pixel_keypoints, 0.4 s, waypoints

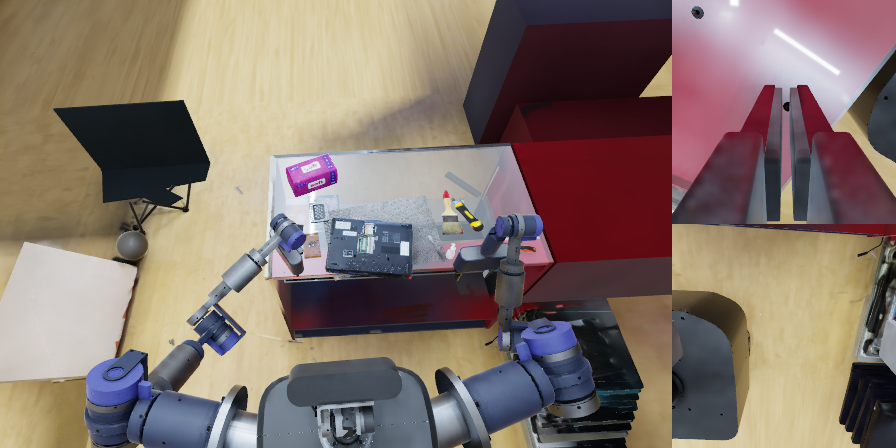R 448 172 1343, 1 54 84, 99 -10 5, 90. L -161 158 1465, 2 53 85, 56 70 -45, 3. Camera 1342, -2 -53 -85

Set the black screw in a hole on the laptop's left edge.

R627542475601559478609555484 L435538473453557475452552473
